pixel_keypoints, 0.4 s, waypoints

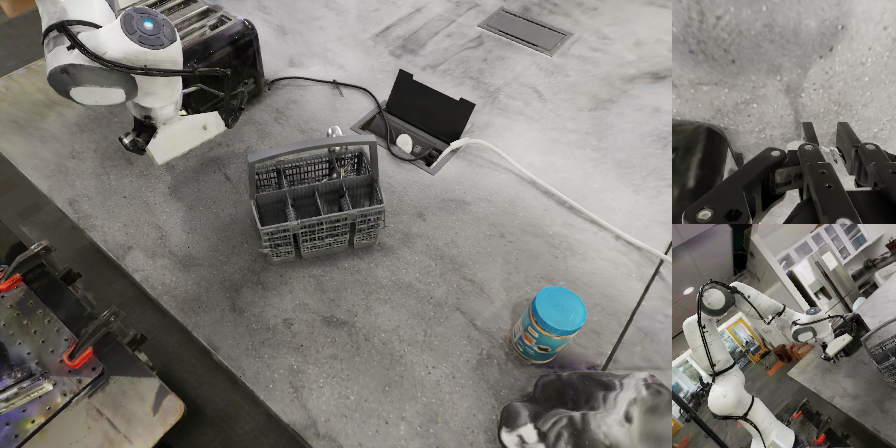R -350 -148 949, -29 33 90, -73 53 -43, 21. Camera 750, 0 -60 -80

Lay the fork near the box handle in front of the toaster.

R326370542333408534325415544
